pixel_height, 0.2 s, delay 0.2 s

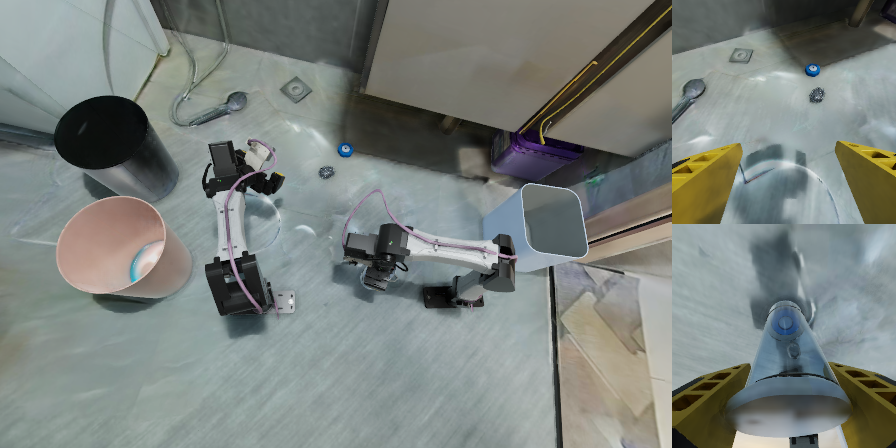R 214 896 196, 12 99 -4, 33 -1 94, 74. L -128 847 484, 42 64 64, 84 1 -55, 93. Camera 1045, 9 93 35, 100 -10 0

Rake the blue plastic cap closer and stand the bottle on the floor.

R380269149500500500521 L266168197500500500501
